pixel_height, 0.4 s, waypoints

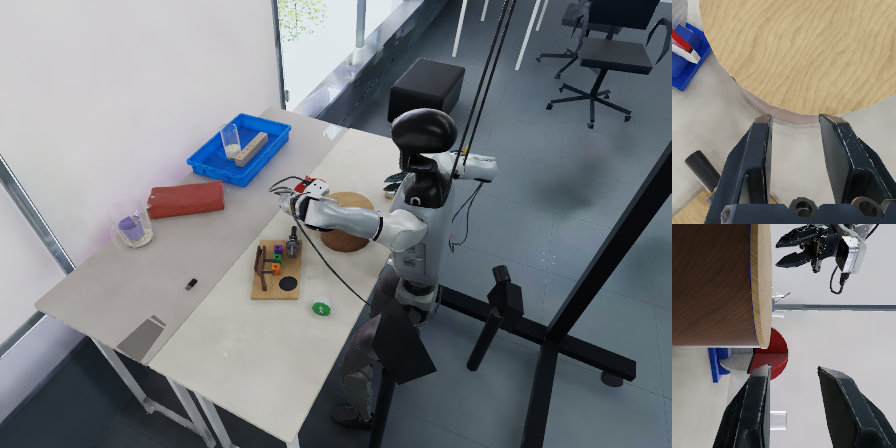R 165 839 1020, -93 1 -37, -2 -100 0, 25. L -35 846 880, 42 78 46, 75 -1 -67, 25. Camera 966, 1 70 71, 100 -1 0

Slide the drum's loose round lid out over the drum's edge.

R386188118501500500501 L321221111498500500501
